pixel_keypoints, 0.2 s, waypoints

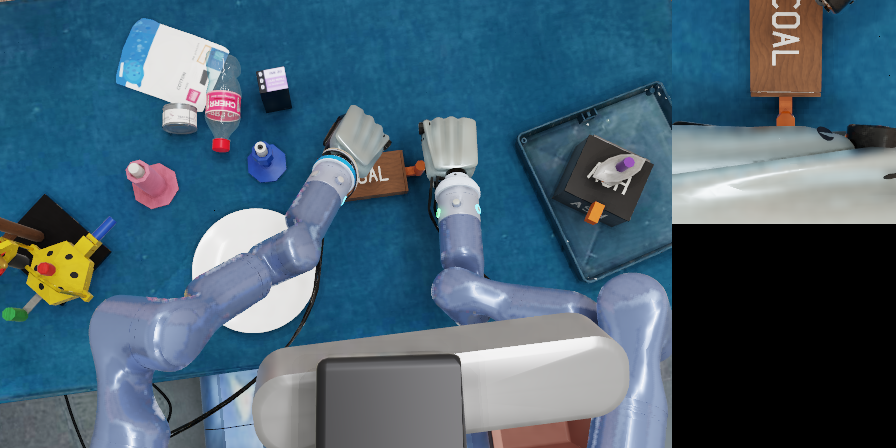R 152 -103 1072, -26 20 95, -14 -98 16, 41, tips -35 77 133, -33 140 133, -28 83 92, -42 84 79, -72 97 92. L 19 -93 1056, -16 35 92, 58 -72 37, 11, tips 15 86 121, 12 121 122, 15 85 84, 29 85 71, 58 99 87. Camera 1121, 0 -16 -99

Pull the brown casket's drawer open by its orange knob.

R625370500596430500590381500t500500500i500500500 L528361501518407500509423502t500500500
